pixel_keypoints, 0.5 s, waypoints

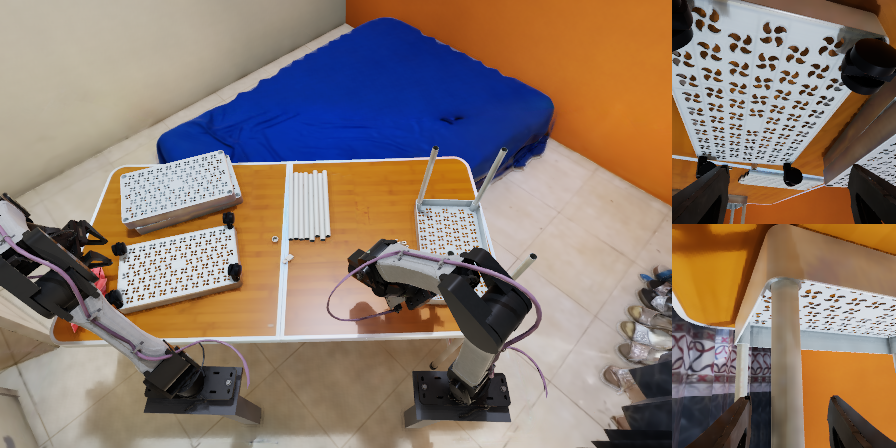R 232 148 896, 73 12 68, -32 -81 49, 38. L -572 69 908, 44 26 86, -47 -75 47, 61. Camera 947, -1 -53 -85

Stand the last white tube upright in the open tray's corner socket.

R553599476589614480580586476 L217525500267523500273561500
